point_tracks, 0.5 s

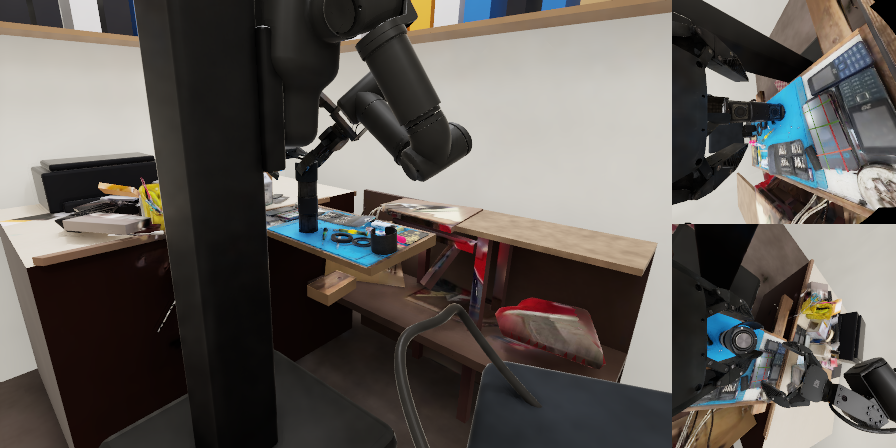R -87 -164 1140, -64 58 50, 42 -28 86, 67. L -129 -140 1231, 35 86 -39, 87 -14 47, 108. Camera 388, 0 -95 -30
0: (332.3, 141.4, 1.080)
1: (299.5, 171.5, 1.102)
2: (313.6, 166.9, 1.177)
10: (285.0, 151.6, 1.277)
11: (313.8, 178.9, 1.261)
12: (277.2, 182.5, 1.201)

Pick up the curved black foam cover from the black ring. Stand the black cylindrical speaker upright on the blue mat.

0: (332.8, 147.5, 1.085)
1: (300.7, 177.2, 1.110)
2: (313.8, 172.7, 1.180)
10: (285.0, 151.6, 1.277)
11: (313.8, 179.0, 1.261)
12: (277.2, 182.5, 1.201)
